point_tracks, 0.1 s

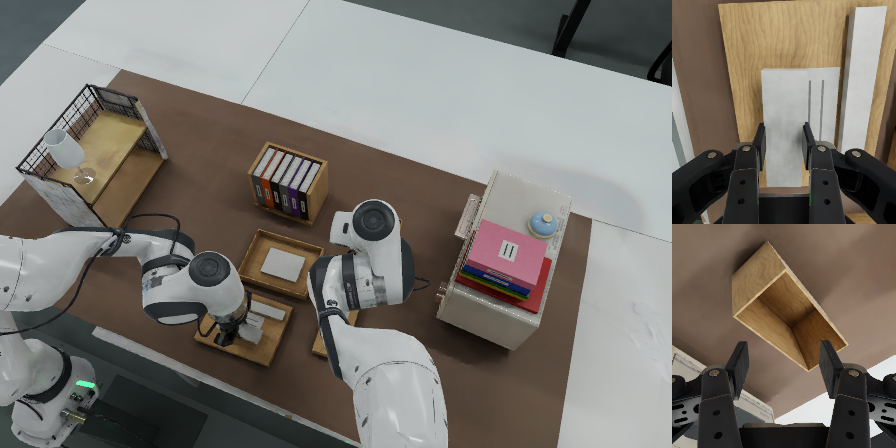R 97 52 1121, 11 18 98, -55 -81 21, 55. L -230 248 1161, -1 49 87, 37 -81 46, 33. Camera 1189, 0 -50 -87
0: (377.1, 238.8, 1.004)
1: (387.7, 260.2, 1.113)
2: (369.1, 233.4, 1.129)
10: (230.3, 311.3, 1.056)
11: (244.3, 318.3, 1.173)
12: (234.0, 338.4, 1.149)

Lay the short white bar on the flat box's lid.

0: (377.1, 238.8, 1.004)
1: (387.7, 260.3, 1.113)
2: (369.0, 233.4, 1.129)
10: (224.4, 318.5, 1.056)
11: (236.5, 331.7, 1.164)
12: (232.8, 339.5, 1.154)
